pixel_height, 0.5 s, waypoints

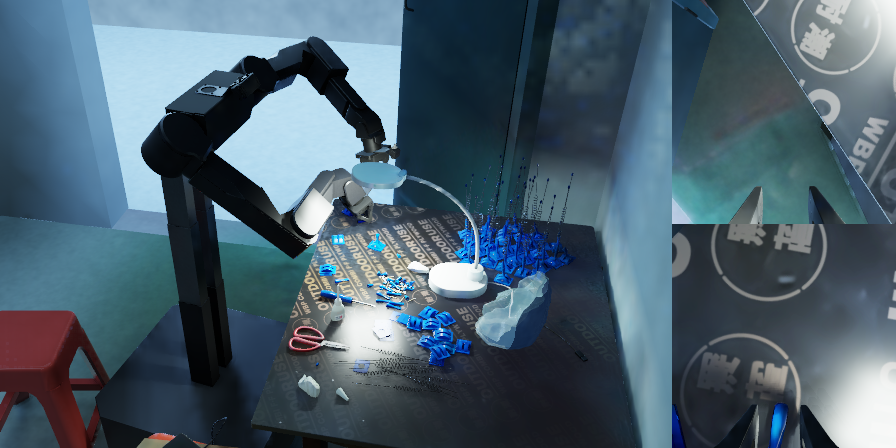R 93 1186 1772, 41 88 24, 50 0 -87, 21. L 132 1131 1919, 19 96 -20, -71 0 -70, 22. Camera 1204, 0 56 83, 100 0 0

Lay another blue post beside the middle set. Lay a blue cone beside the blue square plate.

R366212036500500500501 L378177073500500500503
